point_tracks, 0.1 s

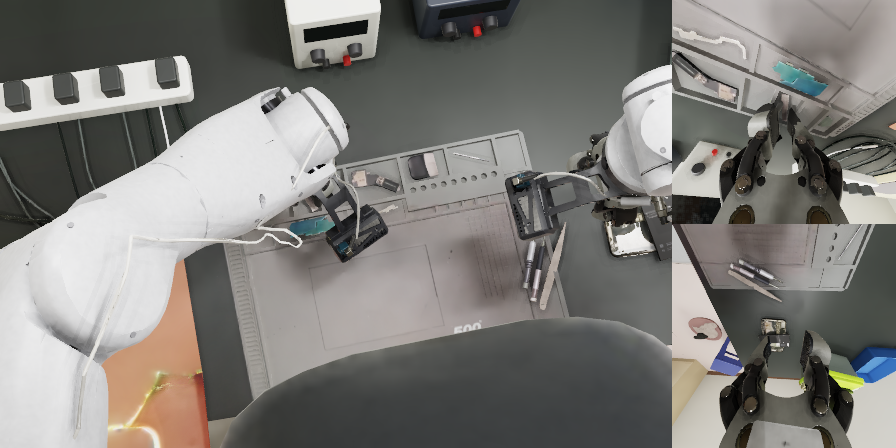R 298 -38 963, 1 18 98, -22 -96 18, 44. L -44 -45 1082, 1 15 99, -81 58 -8, 6. Camera 1078, 0 -17 -99
0: (630.4, 165.3, 0.846)
1: (602.6, 217.9, 0.958)
2: (587.4, 165.3, 0.969)
10: (296.4, 169.1, 0.964)
11: (293.9, 195.1, 1.081)
12: (310.1, 183.7, 1.083)

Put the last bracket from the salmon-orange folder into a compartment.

0: (630.2, 165.2, 0.845)
1: (602.5, 218.3, 0.958)
2: (587.2, 164.8, 0.969)
10: (296.7, 169.2, 0.964)
11: (296.0, 193.9, 1.082)
12: (308.6, 185.0, 1.083)
